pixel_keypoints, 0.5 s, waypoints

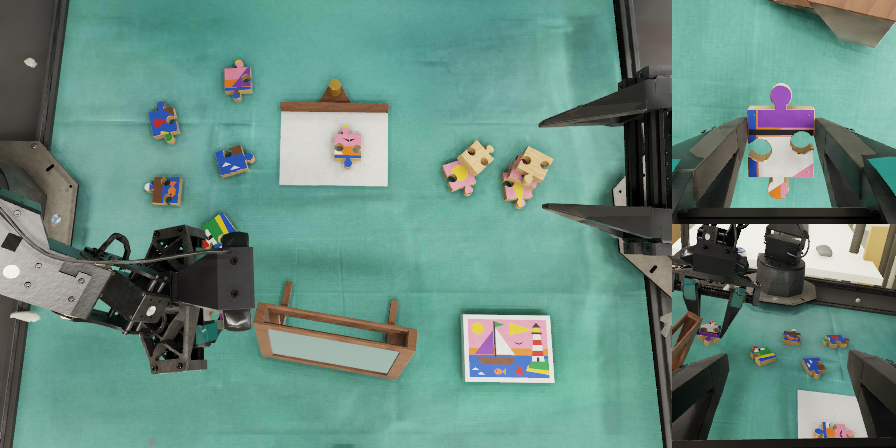R 188 -50 412, -100 2 5, -2 -100 3, 65. L -143 98 594, 33 24 91, 9 96 -28, 35. Camera 664, 0 -19 -98

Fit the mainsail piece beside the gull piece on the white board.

R862405500 L344519437406573458385532456
